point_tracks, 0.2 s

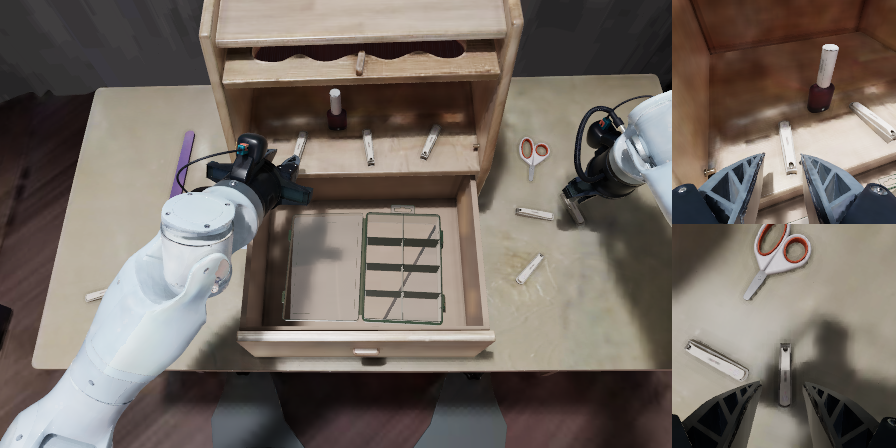R 434 -50 870, -2 24 97, 93 -35 10, 31. L -79 -96 749, 28 -49 83, 95 27 -16, 28. Camera 867, -5 -39 -92
0: (625.0, 172.1, 0.754)
1: (572.2, 200.3, 0.868)
2: (598.0, 190.4, 0.873)
10: (249.1, 195.4, 0.650)
11: (298.3, 164.3, 0.745)
12: (268.3, 156.1, 0.753)

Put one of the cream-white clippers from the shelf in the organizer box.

0: (624.8, 172.1, 0.754)
1: (572.4, 200.2, 0.868)
2: (597.7, 190.5, 0.873)
10: (263.2, 190.8, 0.665)
11: (304.5, 162.3, 0.765)
12: (277.2, 156.9, 0.771)
